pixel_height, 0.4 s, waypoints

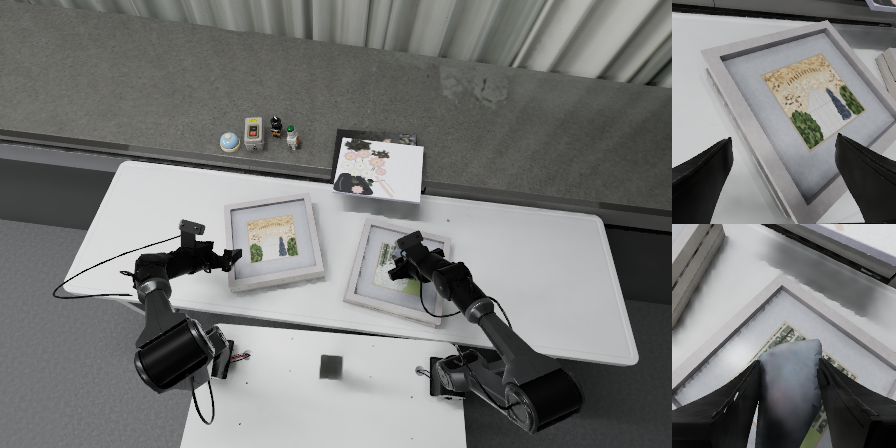R 197 867 362, -24 75 61, 91 -5 42, 40. L -271 870 376, 41 71 57, 90 -25 -35, 85. Camera 1001, 2 89 46, 100 -2 0

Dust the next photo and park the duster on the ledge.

R412235151500511499460 L224250131500500500499
